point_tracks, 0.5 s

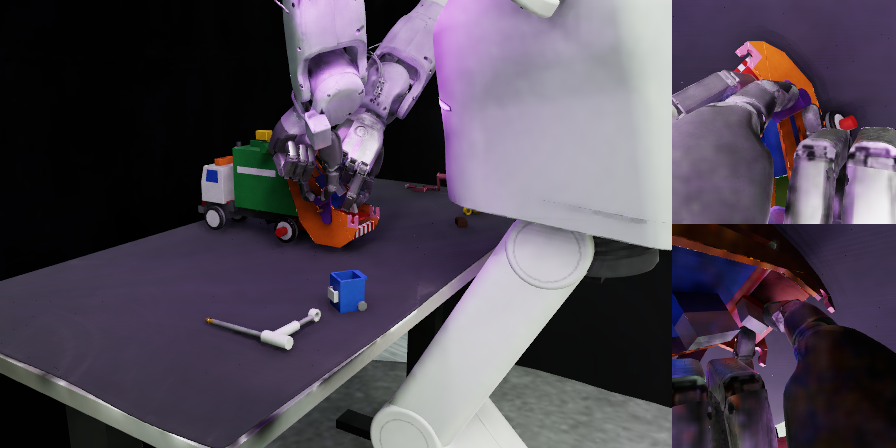R 29 -32 1117, -18 92 36, 58 -20 79, 15, tips -37 -83 196, -33 -102 194, -18 -75 99, 1 -78 91, 19 -87 80. L -29 -44 1066, 20 96 19, -83 6 56, 12, tips -39 85 193, -39 105 193, -17 75 101, 3 76 93, 21 82 84. Camera 338, 0 -97 -26
0: (365.1, 141.6, 1.074)
1: (346.7, 207.7, 1.103)
2: (357.6, 204.3, 1.131)
3: (-0.037, -0.083, 0.196)
4: (-0.033, -0.102, 0.194)
5: (-0.018, -0.075, 0.099)
6: (0.001, -0.078, 0.091)
7: (0.019, -0.087, 0.080)
10: (304.2, 129.3, 1.043)
11: (311.6, 199.3, 1.075)
12: (326.6, 197.7, 1.057)
13: (-0.039, 0.085, 0.193)
14: (-0.039, 0.105, 0.193)
15: (-0.017, 0.075, 0.101)
16: (0.003, 0.076, 0.093)
17: (0.021, 0.082, 0.084)

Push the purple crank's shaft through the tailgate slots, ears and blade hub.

0: (368.0, 127.5, 1.066)
1: (349.0, 194.6, 1.094)
2: (360.7, 191.2, 1.124)
3: (-0.036, -0.083, 0.196)
10: (304.0, 129.3, 1.043)
11: (314.2, 199.0, 1.072)
12: (323.7, 198.0, 1.061)
